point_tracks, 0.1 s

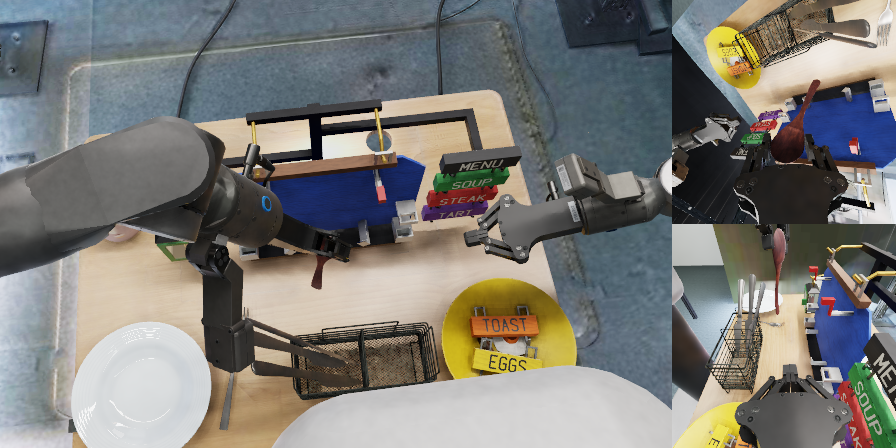R 177 20 737, -94 24 25, -15 -93 35, 0. L -16 28 634, 40 23 89, -88 -18 45, 44. Camera 912, 0 -36 -93
0: (563.3, 217.0, 0.707)
1: (471.1, 246.2, 0.733)
2: (467.6, 232.1, 0.740)
10: (267.8, 225.3, 0.528)
11: (297.9, 243.3, 0.648)
12: (346.6, 254.4, 0.620)

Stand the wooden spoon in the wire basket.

0: (563.2, 217.0, 0.707)
1: (471.0, 246.3, 0.733)
2: (467.5, 232.2, 0.740)
10: (301.8, 232.2, 0.517)
11: (329.3, 251.9, 0.635)
12: (373.7, 267.8, 0.607)
